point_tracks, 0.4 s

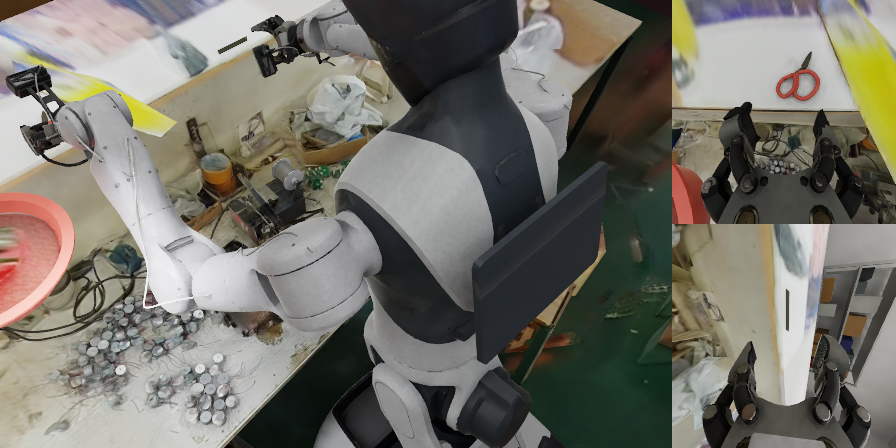R -184 -451 1303, -78 -8 62, -31 -81 -50, 82. L -584 -188 1067, -71 -4 71, 62 -52 59, 78. Camera 1132, 0 -63 -78
0: (297.8, 36.9, 1.229)
1: (270.1, 63.2, 1.329)
2: (254.6, 23.3, 1.278)
10: (71.3, 127.0, 0.982)
11: (72.8, 122.4, 1.096)
12: (27.7, 142.3, 1.038)

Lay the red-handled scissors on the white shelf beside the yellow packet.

done
